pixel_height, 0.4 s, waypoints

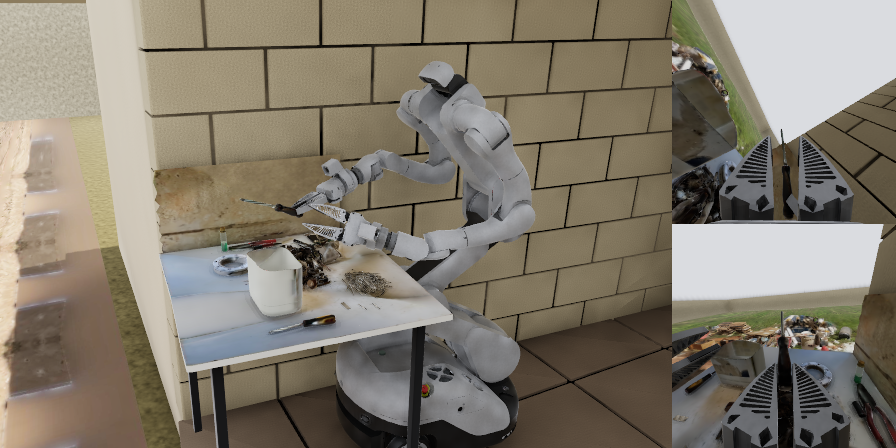R -128 625 1854, -76 28 -59, -59 7 80, 25. L -78 587 1680, -95 -29 8, 30 -86 40, 50. Camera 827, 0 34 94, 100 0 0

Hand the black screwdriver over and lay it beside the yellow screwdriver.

R300209234487482496475 L308215238505500504501
